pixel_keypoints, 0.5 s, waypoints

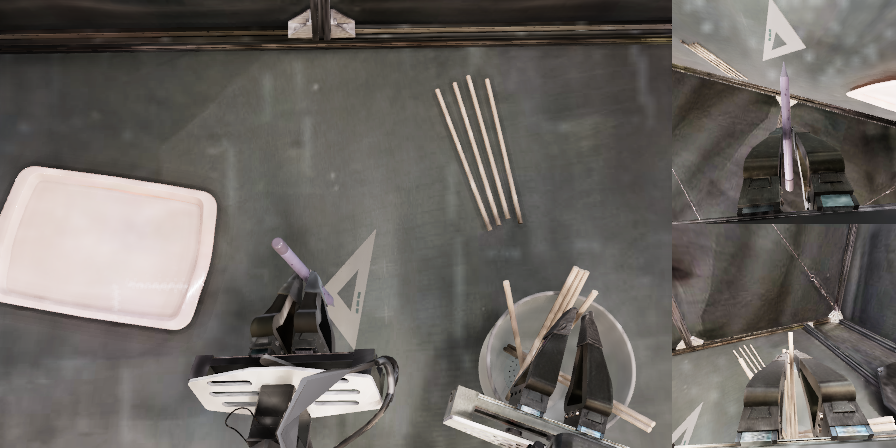R 188 78 542, 33 -89 32, 94 32 -10, 3. L -26 53 608, 13 -68 72, -95 12 28, 8. Camera 703, 0 -29 -96

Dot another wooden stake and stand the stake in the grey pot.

R707872497732643495756656495 L445767500460591498481589502
